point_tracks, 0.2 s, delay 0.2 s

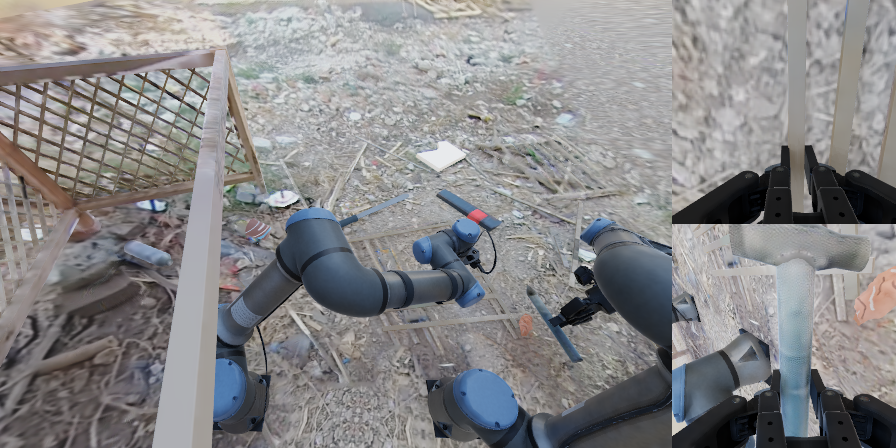R 647 293 773, -73 62 31, 67 52 54, 26. L 387 217 1003, 2 66 75, 18 74 -65, 14. Camera 920, -1 -65 -76
0: (598.1, 302.1, 0.736)
1: (554.3, 321.0, 0.761)
2: (557.6, 325.8, 0.785)
10: (446.9, 263.9, 0.913)
11: (439.3, 284.9, 0.992)
12: (435.5, 277.1, 1.014)

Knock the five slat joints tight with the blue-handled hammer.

0: (578.2, 294.0, 0.784)
1: (544.8, 318.9, 0.832)
2: (548.1, 319.5, 0.840)
10: (446.9, 263.9, 0.913)
11: (438.5, 283.2, 0.997)
12: (436.3, 278.6, 1.010)
